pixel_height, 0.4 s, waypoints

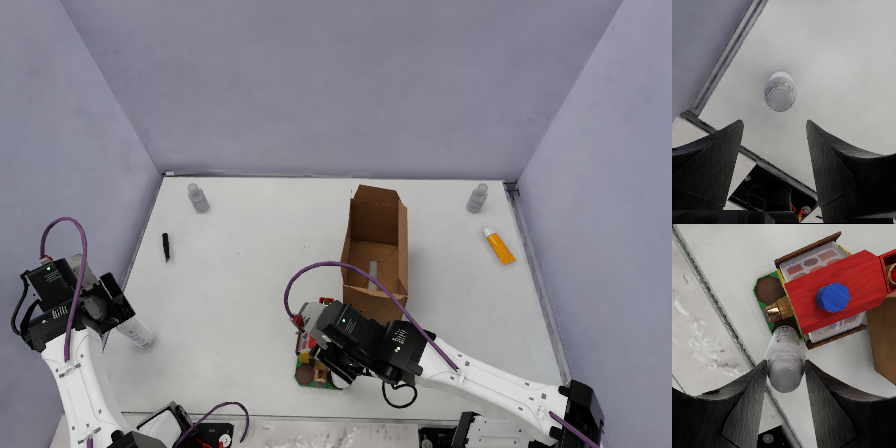R -3 811 223, -49 83 25, 46 0 89, 34. L -483 794 302, -33 82 47, 82 0 58, 61. Camera 980, -1 83 56, 100 1 0

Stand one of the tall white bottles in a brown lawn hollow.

R335358164501500502466 L111320185500500500501
